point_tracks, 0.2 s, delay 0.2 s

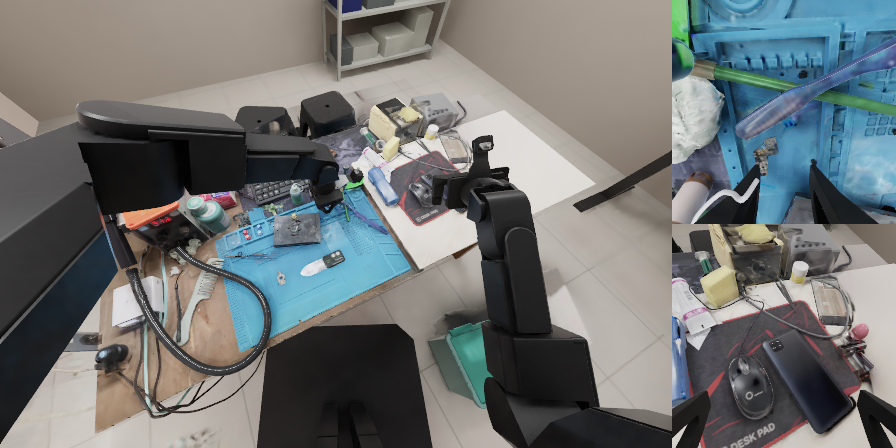R 282 -106 525, 6 -47 88, 99 -10 -12, 99. L -30 -52 649, 0 49 87, 37 81 -46, 33. Base. Camera 565, 0 -48 -87
0: (483.5, 197.7, 0.419)
1: (430.5, 181.7, 0.532)
2: (484.4, 175.4, 0.517)
10: (323.7, 177.9, 0.544)
11: (328.9, 213.0, 0.637)
12: (322.5, 198.8, 0.661)
base: (0.000, 0.000, 0.000)

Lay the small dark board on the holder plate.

0: (483.4, 197.6, 0.419)
1: (430.4, 181.6, 0.532)
2: (484.3, 175.3, 0.517)
10: (326.8, 174.5, 0.550)
11: (331.5, 208.7, 0.644)
12: (326.6, 196.9, 0.664)
